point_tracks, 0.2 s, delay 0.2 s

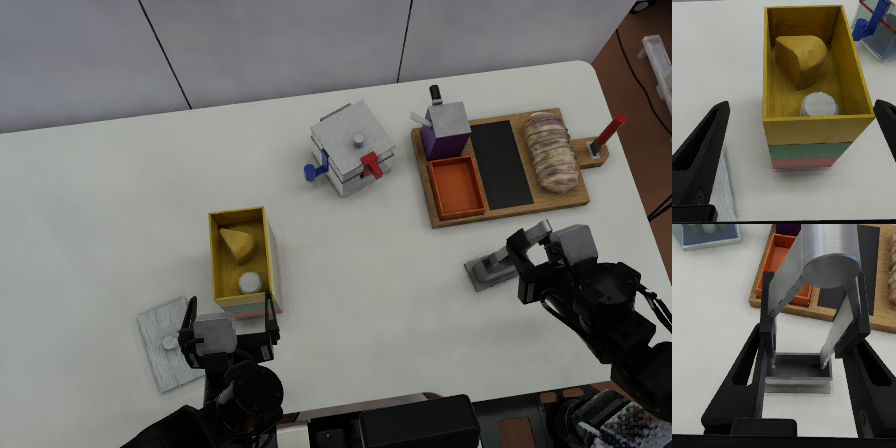R 274 27 792, -31 -61 73, 94 -33 12, 46. L -142 107 746, -10 -76 65, 99 -10 4, 97. Camera 922, 0 -33 -95
0: (579.7, 302.6, 0.704)
1: (506.4, 250.3, 0.788)
2: (547.5, 235.1, 0.796)
10: (228.8, 386.7, 0.669)
11: (274.0, 298.3, 0.749)
12: (187.6, 307.3, 0.744)

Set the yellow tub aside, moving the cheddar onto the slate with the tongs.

0: (579.6, 302.4, 0.704)
1: (507.2, 249.9, 0.788)
2: (546.8, 235.2, 0.795)
10: (238.5, 382.0, 0.672)
11: (281.2, 292.9, 0.750)
12: (194.8, 303.5, 0.745)
